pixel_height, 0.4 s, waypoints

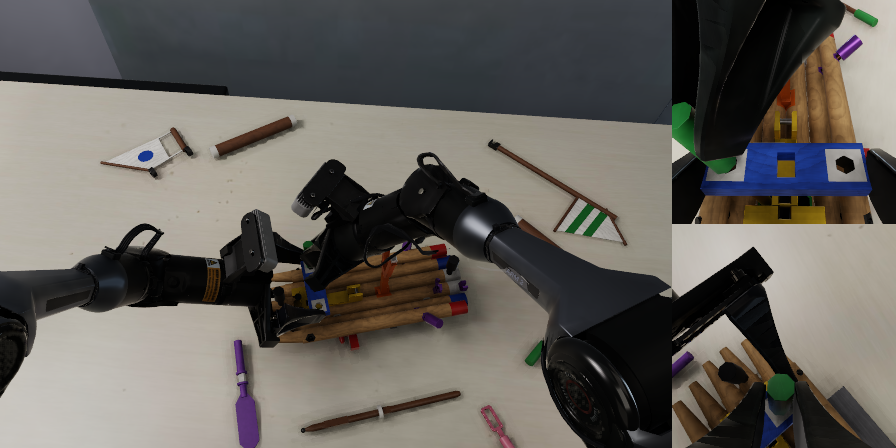R -29 609 359, -63 75 19, 49 20 85, 15. L -39 640 323, 85 50 18, 21 -1 -98, 83. Camera 734, 0 83 55, 100 0 0

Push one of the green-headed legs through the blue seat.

R315254121499500499513 L307286093500500500460
